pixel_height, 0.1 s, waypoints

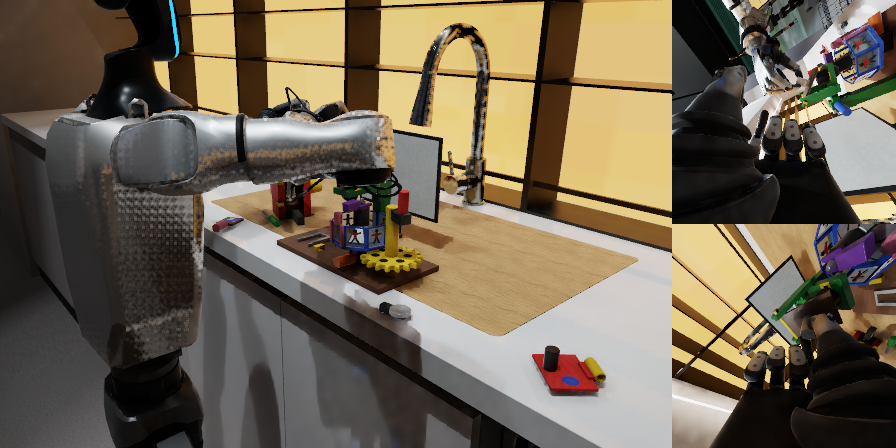R 12 193 878, 53 73 44, 5 49 -87, 15, tips -4 -81 140, -3 -111 141, 3 -82 91, 19 -84 92, 32 -91 85. L -79 151 958, 9 -9 -99, 93 -34 12, 52, tips -7 70 140, -6 136 142, 6 89 85, 19 95 84, 32 100 78. Camera 378, 0 33 94, 100 0 0

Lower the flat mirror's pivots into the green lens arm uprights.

R343157185500500500485t500500500 L290123227500500500503t500501500i500499500m500500500r500500500
